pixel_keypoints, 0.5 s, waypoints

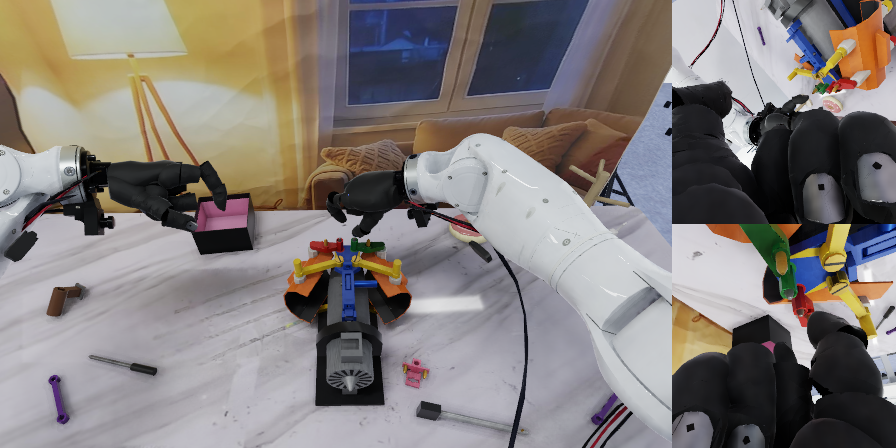R 25 2 705, -31 80 52, 54 60 -59, 26, tips -55 -112 190, -45 -147 200, -50 -116 104, -25 -109 113, -14 -106 108. L -187 -13 550, 81 58 -10, 44 -48 76, 43, tips -28 111 211, -14 155 213, -23 116 122, -2 109 119, 11 106 111. Camera 703, -2 -71 -70

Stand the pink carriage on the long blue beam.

R574446406533515428546547415r500500500 L304414500384471503351504497t500500500i500500500
